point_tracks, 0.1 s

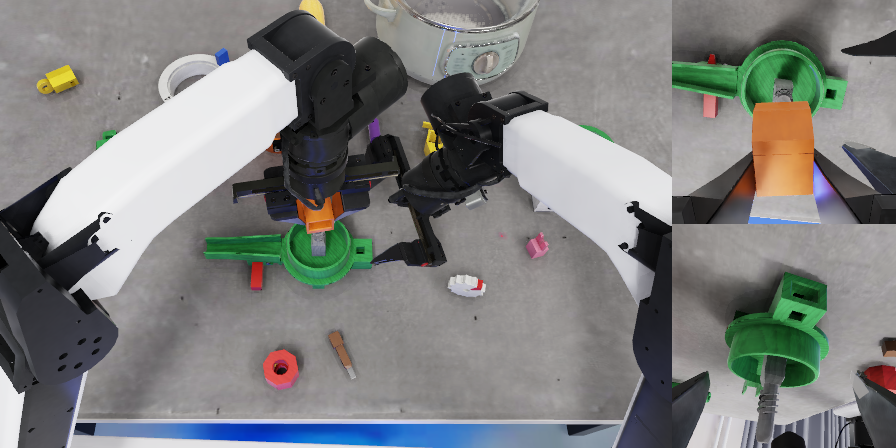R 39 2 701, -64 44 63, 26 90 -36, 88. L -19 -8 627, 0 45 90, 99 -14 7, 31. Camera 706, 2 -46 -89
0: (439.4, 179.2, 0.625)
1: (355.2, 188.2, 0.720)
2: (379.4, 265.6, 0.682)
10: (315.7, 157.3, 0.519)
11: (341.1, 213.2, 0.628)
12: (296.4, 219.6, 0.625)

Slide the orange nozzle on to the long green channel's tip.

0: (417.3, 179.0, 0.646)
1: (333.0, 192.7, 0.734)
2: (355.7, 266.5, 0.686)
10: (296.2, 152.0, 0.519)
11: (310.2, 210.6, 0.627)
12: (293.0, 215.2, 0.624)
